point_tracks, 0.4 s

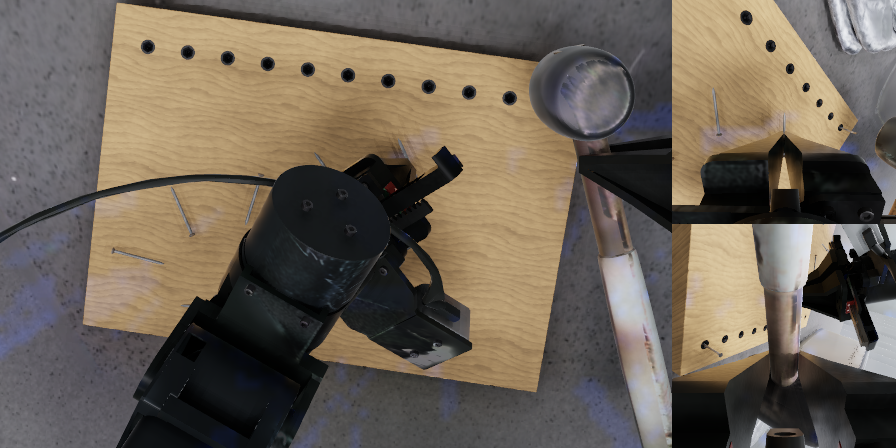R 159 -35 582, -85 -12 51, -53 28 -80, 20. L 43 -35 652, 46 -47 75, 65 -40 -65, 1. Camera 708, -5 14 -99
0: (829.4, 185.0, 0.520)
1: (615.1, 156.7, 0.598)
2: (594.4, 172.6, 0.566)
10: (315.5, 262.3, 0.562)
11: (411.9, 164.7, 0.645)
12: (390.5, 178.3, 0.659)

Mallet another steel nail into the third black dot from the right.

0: (829.7, 185.2, 0.520)
1: (610.4, 160.4, 0.590)
2: (600.1, 168.4, 0.574)
10: (296.4, 229.7, 0.574)
11: (429.3, 124.7, 0.630)
12: (428.6, 149.7, 0.643)
